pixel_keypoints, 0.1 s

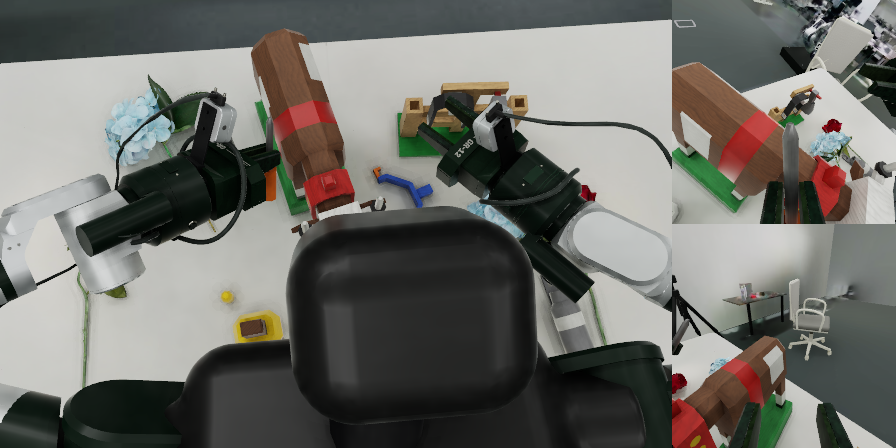R 134 -133 875, -71 -65 29, 70 -69 16, 39. L -93 -85 883, 72 -40 57, 69 48 -54, 9. Camera 1192, 0 -22 -98

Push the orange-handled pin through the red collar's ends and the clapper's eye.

R673424509586357496614313495 L371423498456360467448349464
